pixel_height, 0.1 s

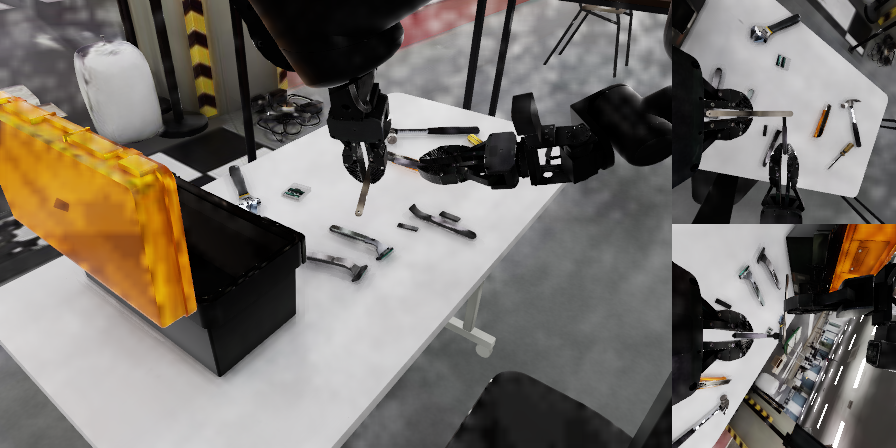R 159 429 800, -89 28 37, 24 -42 88, 13. L 51 406 736, 15 92 37, 96 -5 -27, 12. Camera 544, 0 57 82, 100 0 0

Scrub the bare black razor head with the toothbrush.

R426167115500500500487 L365174146500500500497
